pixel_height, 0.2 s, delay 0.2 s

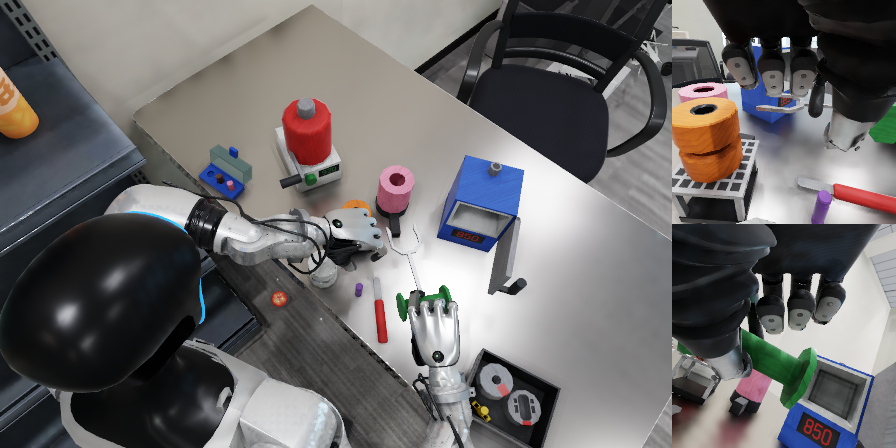R 141 688 203, -15 68 71, 14 73 -67, 20, tips 13 -88 135, 13 -122 134, 15 -88 86, 26 -92 78, 38 -100 70. L 44 660 264, 20 92 -32, 90 -5 42, 27, tips 5 84 130, 5 127 130, 11 95 81, 26 99 78, 41 102 69. Camera 781, 0 89 45, 100 0 0

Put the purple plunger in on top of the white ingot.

R423303094500501499480t500500500i500501500l500500500 L361280079509513509504t500500500i500500500
